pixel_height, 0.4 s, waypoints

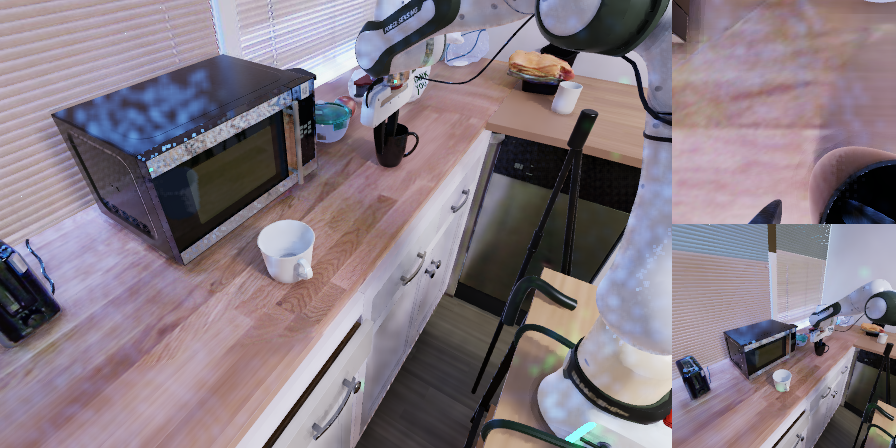R 125 492 886, 1 100 -2, 55 1 84, 44. Camera 569, 0 65 76, 100 0 0

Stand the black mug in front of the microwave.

R384144076501501501501
